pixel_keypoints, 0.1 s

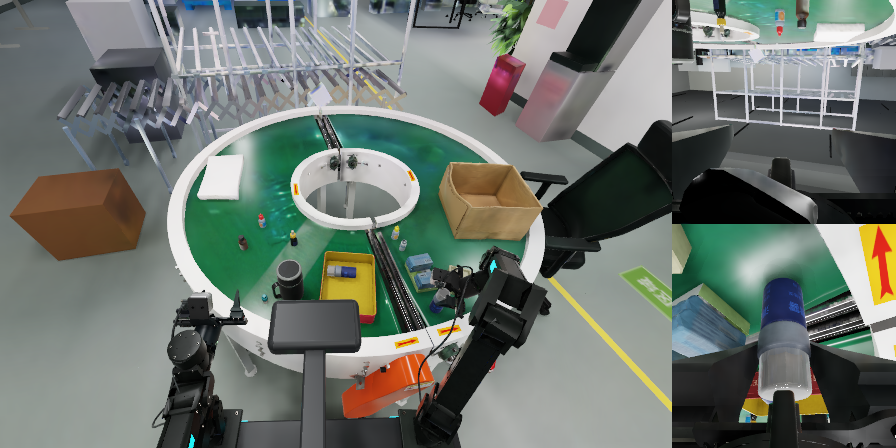R 324 230 898, -50 48 72, -30 68 -66, 41. L -301 182 746, -2 -68 74, -100 0 -3, 82. Camera 870, 3 -69 -72

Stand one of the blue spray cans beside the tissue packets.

R635592500604601494602619506 L370672499363605498405605498
